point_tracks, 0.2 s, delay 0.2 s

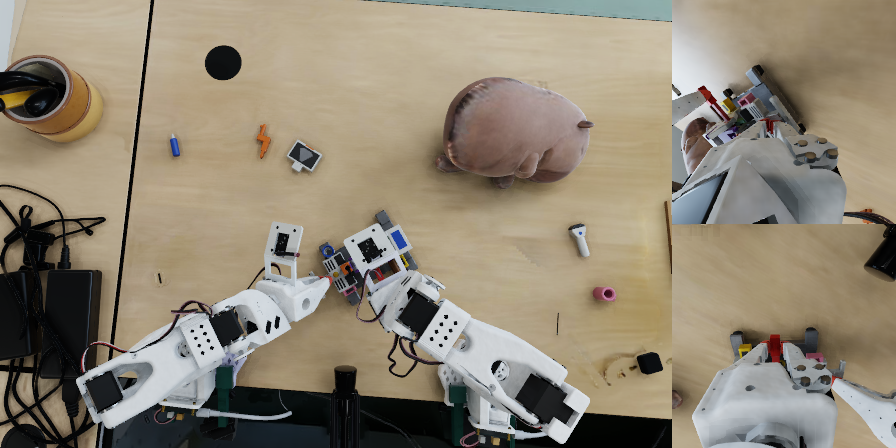R 63 95 602, -6 5 100, -89 45 -7, 9. L -27 74 621, 59 -22 77, -81 -13 58, 0. Camera 669, 0 -12 -99
0: (402.8, 309.1, 0.483)
1: (394.4, 292.0, 0.604)
2: (374.4, 302.5, 0.601)
10: (249.5, 313.1, 0.529)
11: (309.7, 278.1, 0.627)
12: (321.3, 281.1, 0.616)

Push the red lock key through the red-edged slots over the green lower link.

0: (397.6, 296.8, 0.485)
1: (387.2, 281.9, 0.605)
2: (372.1, 290.4, 0.603)
10: (249.5, 313.0, 0.528)
11: (309.7, 278.1, 0.627)
12: (321.4, 281.1, 0.616)
